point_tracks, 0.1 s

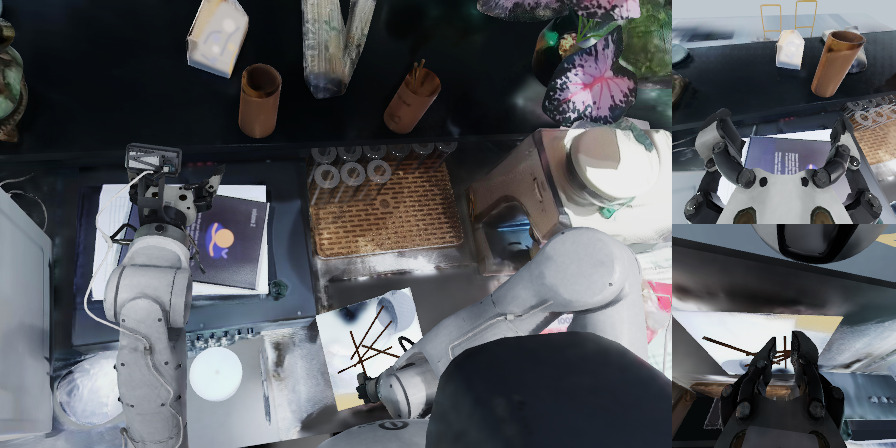R 71 323 1036, -23 27 93, -93 23 -29, 19. L -251 -100 832, -2 -80 60, 98 9 15, 120. Camera 1072, 20 -35 -92
0: (391.2, 386.4, 0.924)
1: (380.3, 382.1, 1.042)
2: (362.5, 388.3, 1.030)
10: (167.0, 221.5, 0.760)
11: (224.2, 166.4, 0.843)
12: (134.3, 157.2, 0.821)

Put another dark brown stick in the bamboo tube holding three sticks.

0: (390.7, 386.7, 0.925)
1: (375.7, 383.9, 1.040)
2: (366.7, 387.1, 1.034)
